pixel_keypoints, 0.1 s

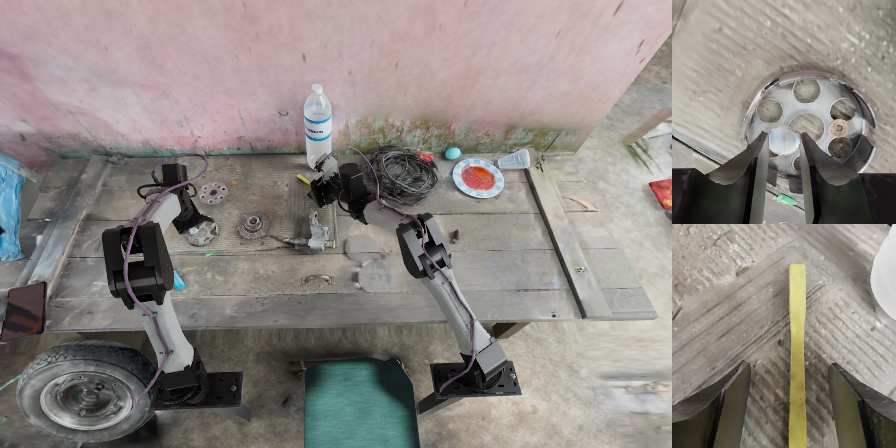R -66 -115 1214, -74 -34 59, 64 -64 43, 54. L -432 9 1098, -29 16 94, 80 -49 33, 22. Camera 977, 1 -54 -84

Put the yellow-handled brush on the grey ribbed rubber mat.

R508458479472450472488427477 L355501514362509509356514516
